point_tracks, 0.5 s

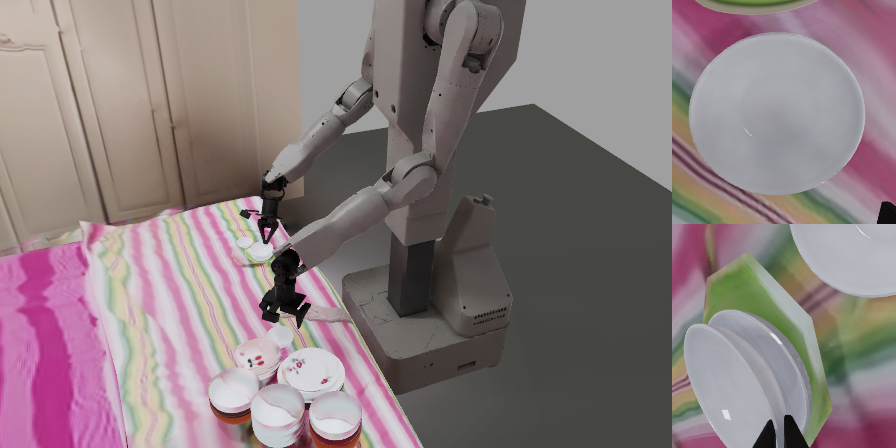R -246 60 2161, -12 99 -10, 22 12 97, 4. L -150 283 1807, -6 84 55, -93 -25 28, 89. Base. Camera 1315, 0 -83 -56
0: (270.2, 207.3, 2.172)
1: (264.8, 240.7, 2.149)
2: (267.0, 241.3, 2.172)
10: (285.3, 288.7, 1.742)
11: (268.2, 315.1, 1.823)
12: (301.8, 325.9, 1.792)
base: (0.000, 0.000, 0.000)

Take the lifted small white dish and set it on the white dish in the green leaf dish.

0: (271.4, 209.0, 2.166)
1: (265.3, 242.3, 2.136)
2: (269.1, 243.3, 2.173)
10: (280.5, 297.2, 1.735)
11: (265.3, 323.3, 1.820)
12: (299.2, 333.3, 1.787)
